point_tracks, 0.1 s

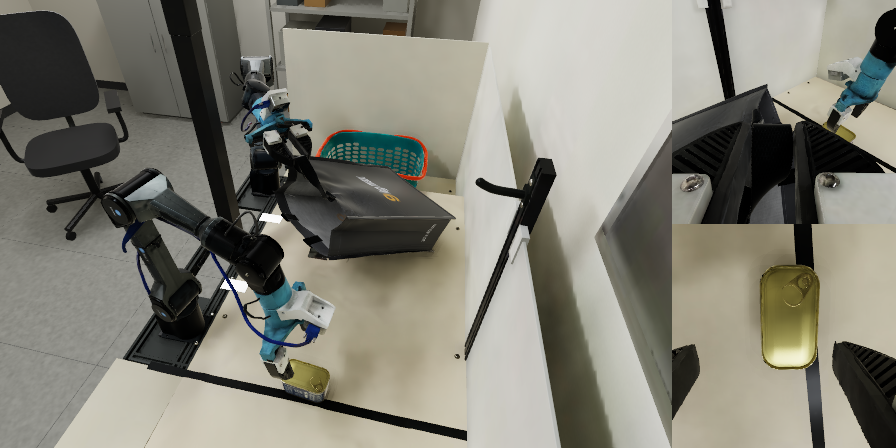R -77 246 792, 19 77 61, -30 64 -71, 91. L -86 -152 908, 50 72 -48, -86 33 -39, 25. Camera 825, 0 -75 -67
0: (280.9, 309.3, 0.719)
1: (307.2, 325.2, 0.832)
2: (286.3, 373.3, 0.753)
10: (275.7, 124.9, 0.965)
11: (289.1, 159.6, 0.899)
12: (307.0, 154.3, 0.916)

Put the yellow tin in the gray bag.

0: (281.0, 315.9, 0.717)
1: (306.7, 330.6, 0.831)
2: (284.1, 379.4, 0.752)
10: (277.0, 127.9, 0.969)
11: (296.4, 161.9, 0.911)
12: (304.1, 159.4, 0.919)
